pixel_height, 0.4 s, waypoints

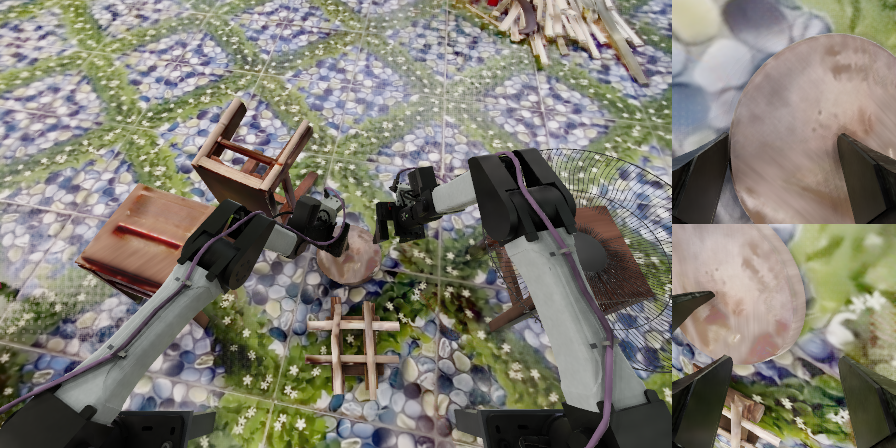R 153 789 378, -43 88 21, 90 39 20, 86. L 0 845 404, 60 66 45, 74 -26 -62, 87. Camera 875, 0 88 47, 100 0 0

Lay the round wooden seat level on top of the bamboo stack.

R389239087500500500501 L340242033498509496499
